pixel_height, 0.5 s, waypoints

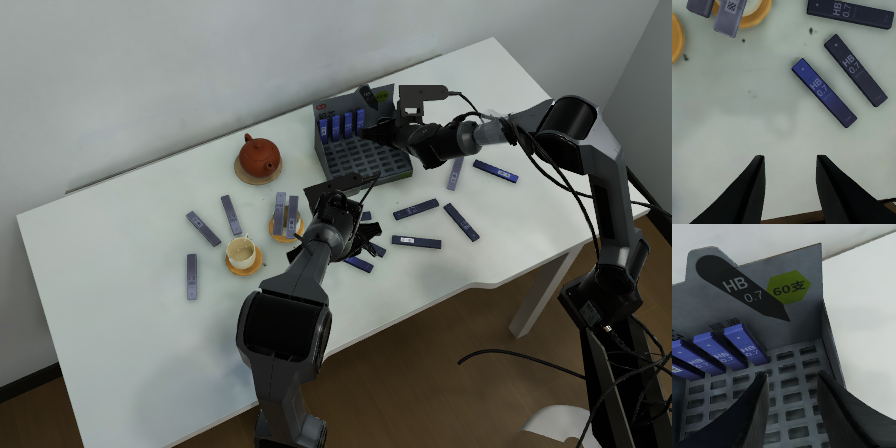R 112 1018 894, -26 62 74, 97 18 18, 32. L -3 998 577, -4 96 26, 94 -5 34, 31. Camera 1123, 0 84 54, 100 0 0

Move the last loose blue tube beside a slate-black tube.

R444132080464548543501 L339250101495475499501
